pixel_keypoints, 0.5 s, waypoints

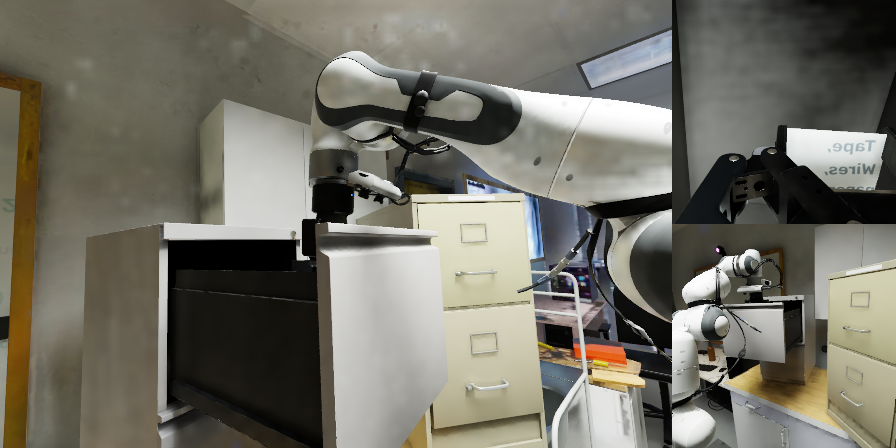R -11 95 505, -4 100 -7, -51 -8 -85, 69. Camera 73, -4 -100 8

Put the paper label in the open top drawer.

R492585502510691400492697469
